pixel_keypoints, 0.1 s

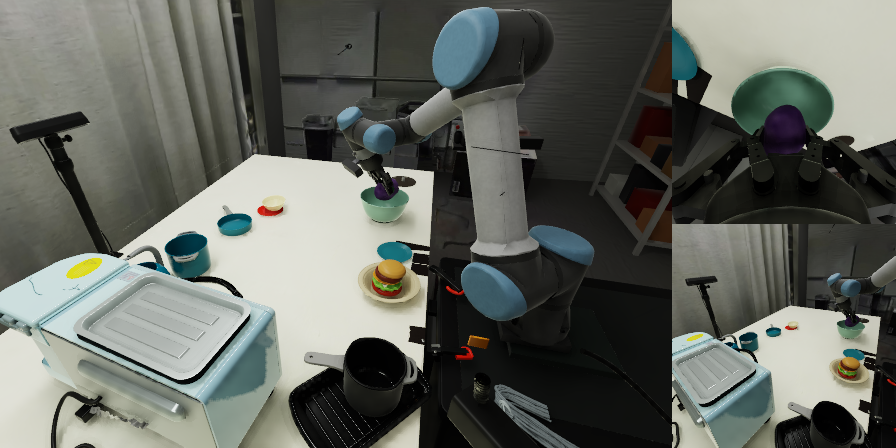R 167 -127 1172, 45 63 63, -43 -47 77, 56. Camera 608, 0 -86 -51

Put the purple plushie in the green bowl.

R535415508551456521545451495
